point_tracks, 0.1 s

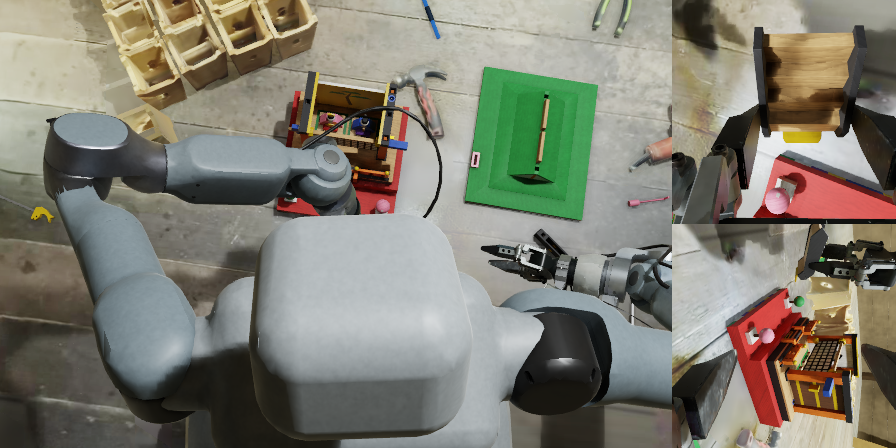R 283 59 1335, -89 -17 42, -35 -34 -87, 82. L 61 63 1379, 29 48 83, -96 18 23, 55. Camera 1544, 0 -17 -99
0: (554.0, 268.7, 1.285)
1: (492.5, 263.8, 1.380)
2: (483.7, 247.2, 1.291)
10: (350.6, 227.0, 1.280)
11: (349.2, 260.1, 1.388)
12: (386.8, 253.3, 1.370)

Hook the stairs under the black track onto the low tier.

0: (553.9, 268.8, 1.285)
1: (492.4, 263.9, 1.380)
2: (483.6, 247.2, 1.291)
10: (332.2, 214.6, 1.304)
11: (335.4, 240.0, 1.414)
12: (352.4, 239.0, 1.408)
